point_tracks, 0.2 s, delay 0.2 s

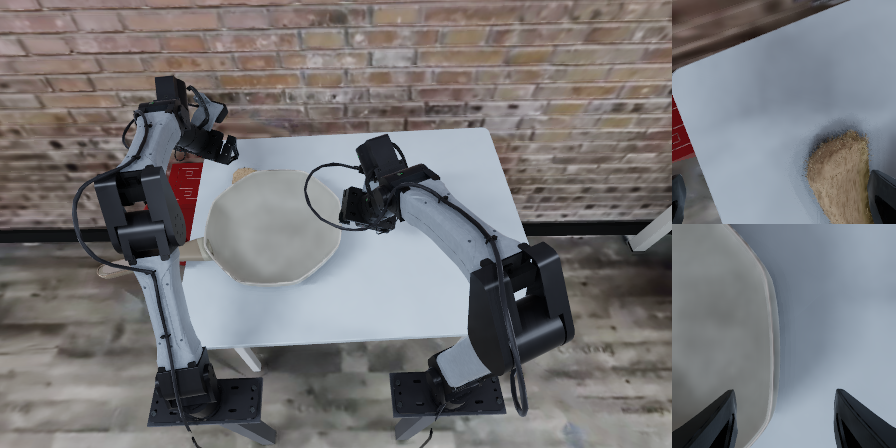R 39 -13 830, -33 19 92, 93 21 29, 55. L -293 -183 987, 20 6 98, 94 28 -21, 98. Camera 829, -2 -54 -84
0: (379.8, 204.3, 0.719)
1: (337.8, 214.0, 0.819)
2: (371.2, 221.6, 0.841)
10: (189.6, 136.4, 0.870)
11: (238.1, 155.7, 0.974)
12: (196.3, 144.0, 1.000)

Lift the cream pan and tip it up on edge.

0: (375.7, 206.9, 0.727)
1: (333.6, 216.9, 0.825)
2: (366.4, 224.5, 0.848)
10: (189.6, 136.5, 0.870)
11: (238.1, 155.8, 0.974)
12: (196.3, 144.1, 1.000)
